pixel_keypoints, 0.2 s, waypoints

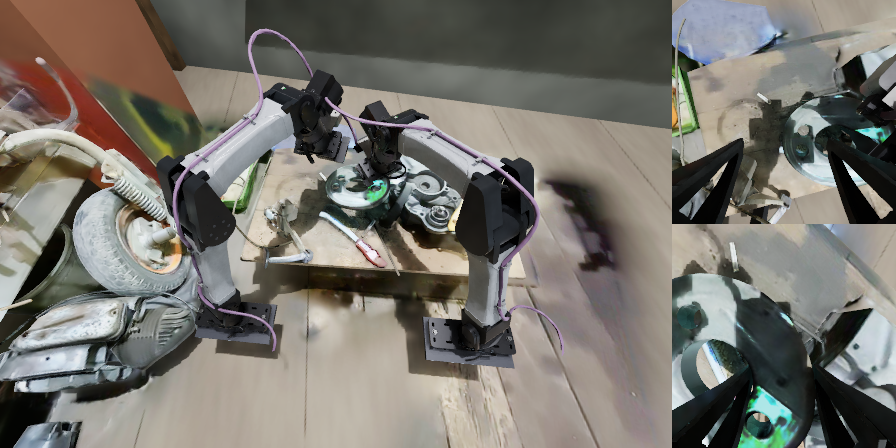R 114 -142 735, -5 20 98, 87 -47 14, 59. L -25 -195 685, 20 7 98, 94 26 -21, 85. Camera 720, -5 -48 -87

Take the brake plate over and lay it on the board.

R546389484526417490537409484 L479367503507399505475390501
